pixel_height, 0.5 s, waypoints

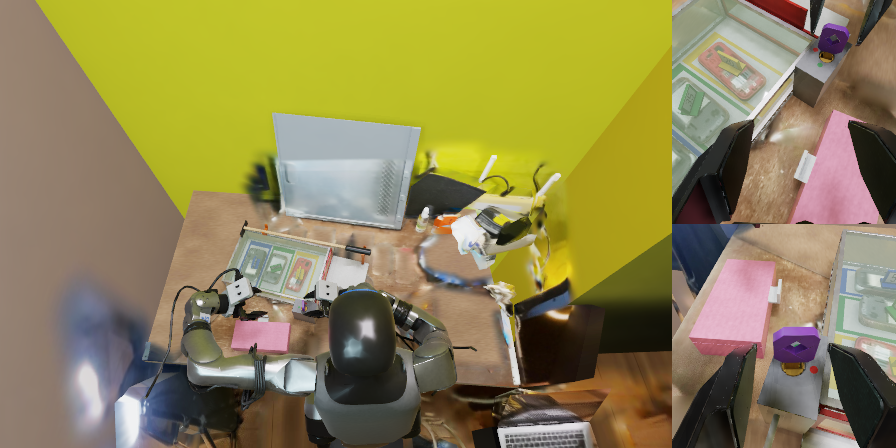R -103 1055 355, -92 40 -3, -3 1 100, 43. L -225 1024 355, 73 64 25, 34 -2 -94, 60. Camera 1156, -2 87 50, 100 2 0

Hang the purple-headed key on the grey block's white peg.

R305306097501500500457 L259301136502500501501
